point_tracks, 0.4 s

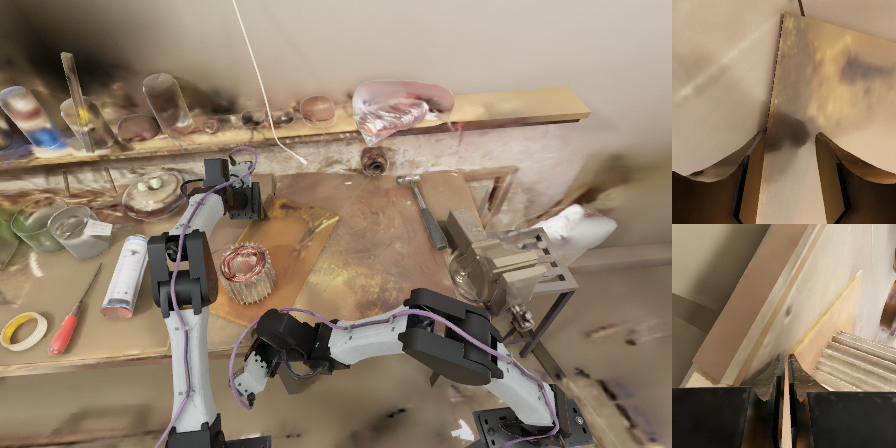R -186 256 822, -78 22 59, -51 -77 -38, 3. L -231 -31 1044, 32 -4 95, 95 -1 -32, 41. Camera 807, -3 -63 -78
0: (292.0, 332.6, 0.751)
1: (258.4, 338.0, 0.826)
2: (252.5, 331.4, 0.818)
10: (232.8, 214.2, 0.930)
11: (266.3, 213.3, 1.034)
12: (248.0, 213.7, 1.053)

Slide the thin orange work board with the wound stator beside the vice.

0: (302.4, 323.2, 0.770)
1: (273.2, 328.2, 0.855)
2: (267.3, 321.4, 0.847)
10: (253.5, 217.2, 0.948)
11: (288.9, 218.4, 1.041)
12: (272.4, 218.1, 1.068)
